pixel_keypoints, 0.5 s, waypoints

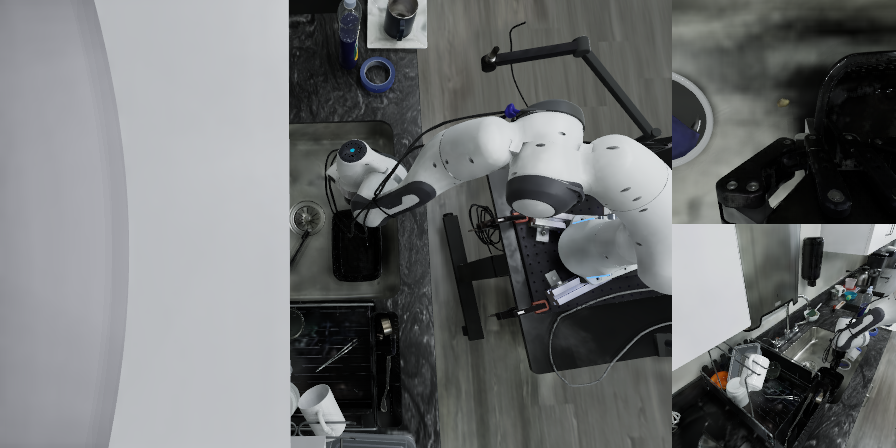R 68 -34 1331, 8 41 91, 0 91 -41, 14. Camera 1205, -1 -18 -98

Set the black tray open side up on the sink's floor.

R514459507516480505516490508
